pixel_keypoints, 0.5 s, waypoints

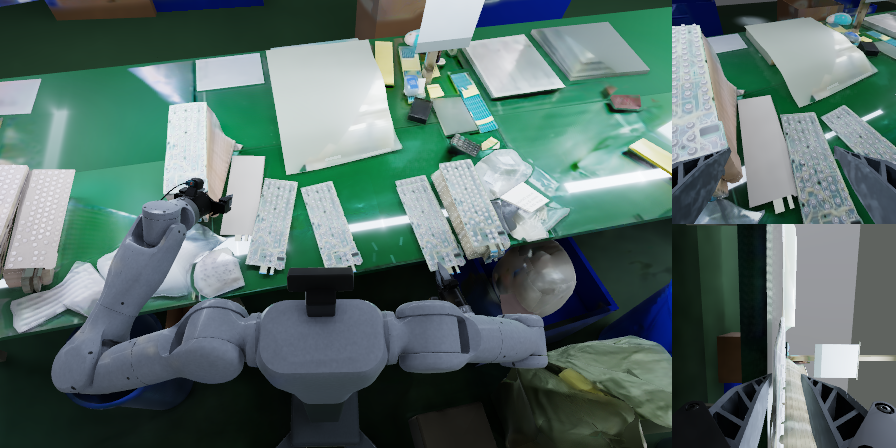R 334 140 1322, -26 -84 48, 2 -50 -87, 22. L -331 -80 1125, 21 -35 91, 97 21 -14, 83. Camera 1216, 2 -51 -86

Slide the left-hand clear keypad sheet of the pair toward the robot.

R618631485602584489606574483
